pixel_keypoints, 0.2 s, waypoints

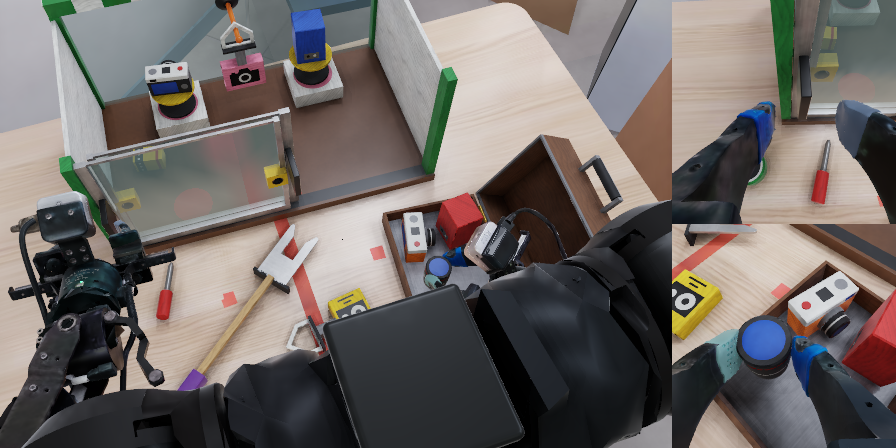R 133 59 787, -73 -17 67, 54 -74 40, 32. L -269 11 705, -25 -49 83, 96 -24 14, 37. Camera 787, 0 -48 -88

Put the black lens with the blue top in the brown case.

R687605509593588512609553505 L257607499294506500239525500
